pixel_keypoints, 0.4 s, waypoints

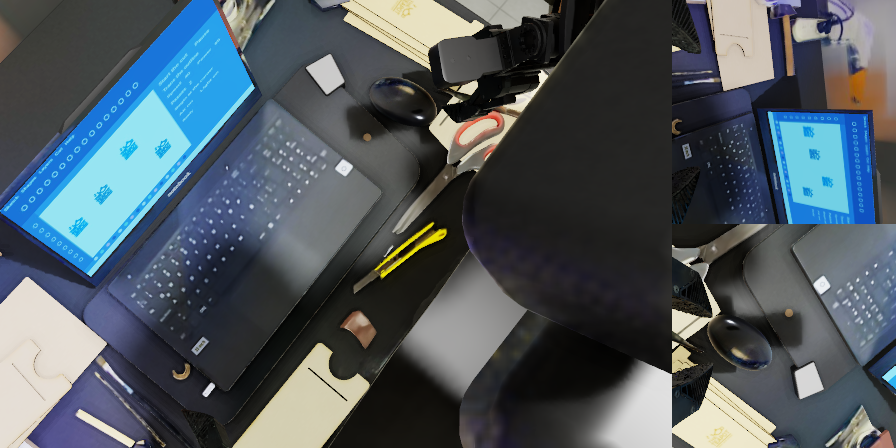R 153 -189 949, -36 4 93, -20 -98 -4, 44. L -218 229 773, -46 -54 70, 82 -57 9, 95. Camera 1007, 0 -20 -98

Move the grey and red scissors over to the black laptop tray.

R641335518625398519600348524
